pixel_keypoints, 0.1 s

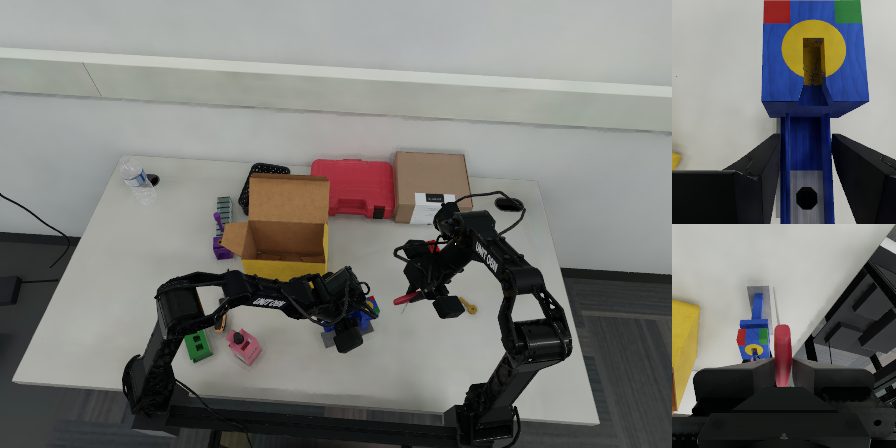R 173 163 925, -48 65 60, 34 76 -56, 14. L 34 230 1015, 44 35 82, 35 78 -52, 30. Camera 1136, 2 -55 -84

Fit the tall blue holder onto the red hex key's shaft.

R609561500574602496578613504 L493625507517644514514633499
